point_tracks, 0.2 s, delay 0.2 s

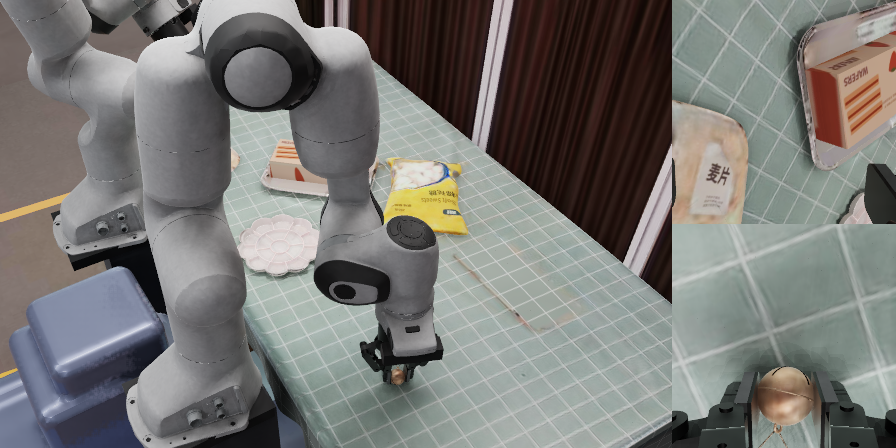R 105 253 1207, 0 74 67, -99 9 -10, 24. L -296 -320 1620, 56 77 32, 69 -21 -69, 84. Camera 1029, 0 -74 -68
0: (401.8, 327.5, 1.126)
1: (410.3, 371.0, 1.209)
2: (384.7, 374.0, 1.205)
10: (173.6, 39.2, 1.581)
11: (219.9, 75.7, 1.584)
12: (193.9, 91.6, 1.656)

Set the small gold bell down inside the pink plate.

0: (403.6, 305.6, 1.090)
1: (405.0, 353.0, 1.172)
2: (393.1, 354.4, 1.170)
10: (173.6, 39.2, 1.581)
11: (219.9, 75.8, 1.584)
12: (194.0, 91.6, 1.655)
